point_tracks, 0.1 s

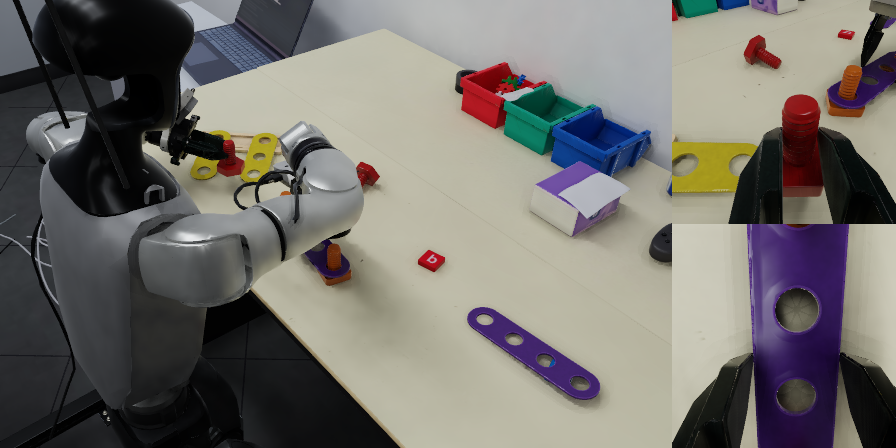R -42 16 1061, -10 60 79, 86 -35 37, 49. L -195 -127 1156, 96 29 2, -16 61 -78, 20. Camera 708, 0 -78 -63
0: (315.6, 185.3, 0.966)
1: (290.5, 241.6, 1.048)
2: (328.5, 226.3, 1.074)
10: (157.8, 131.1, 1.153)
11: (220.7, 157.3, 1.140)
12: (227.5, 145.3, 1.171)

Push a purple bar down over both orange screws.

0: (315.1, 190.2, 0.971)
1: (302.3, 241.4, 1.061)
2: (316.5, 235.6, 1.071)
10: (157.8, 131.2, 1.153)
11: (222.5, 154.2, 1.148)
12: (225.9, 148.2, 1.164)
